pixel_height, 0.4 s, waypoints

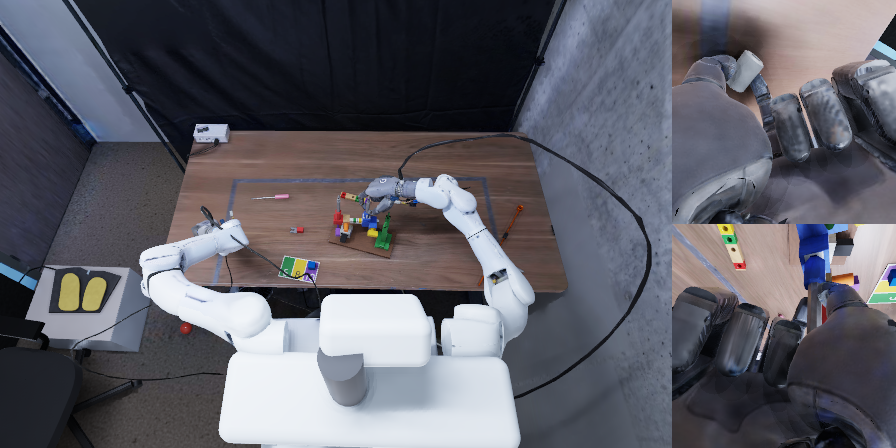R 78 1136 675, -27 95 -12, 54 4 -84, 10, tips -47 -155 235, -44 -172 235, -25 -147 137, -3 -149 133, 15 -155 126. L -488 1310 648, -17 97 -20, -88 -6 47, 17, tips -68 153 225, -69 180 226, -35 153 129, -16 156 127, 5 164 120. Camera 1321, -2 88 48, 100 2 0

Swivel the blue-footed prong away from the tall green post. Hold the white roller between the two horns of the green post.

R367206184499465498490 L217242011500500500483r500500500
